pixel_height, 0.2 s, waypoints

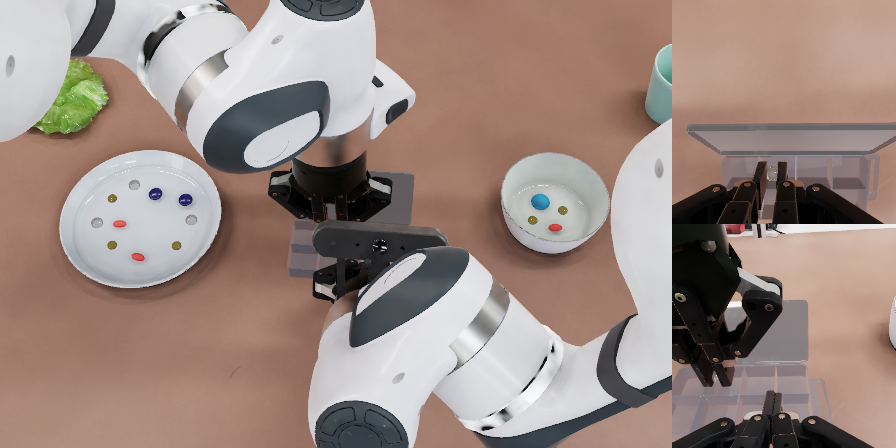R 29 825 448, 8 62 78, 100 0 -10, 1. L -21 819 489, 0 100 -1, 100 0 -10, 13. Camera 854, -2 86 52, 100 2 0

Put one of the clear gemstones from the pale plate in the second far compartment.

R378261029500500500499 L331224037500500500487
